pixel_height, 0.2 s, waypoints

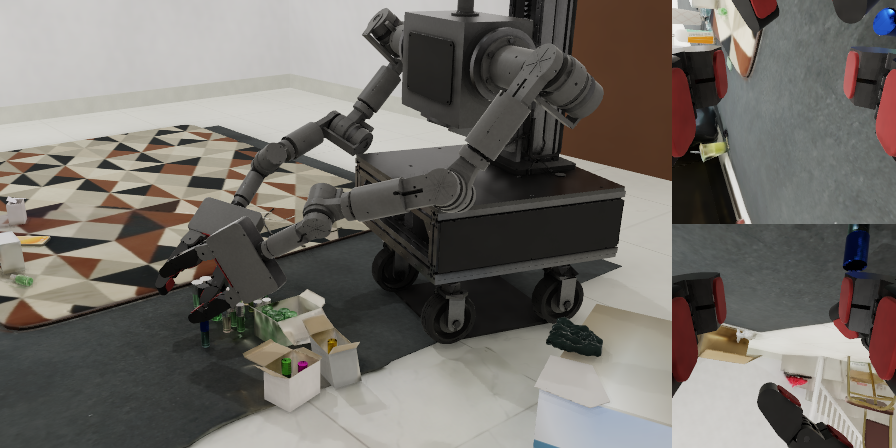R -383 821 1730, -38 54 -75, 92 16 -36, 106. L -372 780 1660, -74 54 41, 49 84 -22, 106. Camera 947, 0 34 94, 100 0 0

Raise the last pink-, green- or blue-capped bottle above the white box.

R185293130501500500500 L185289177498500500499
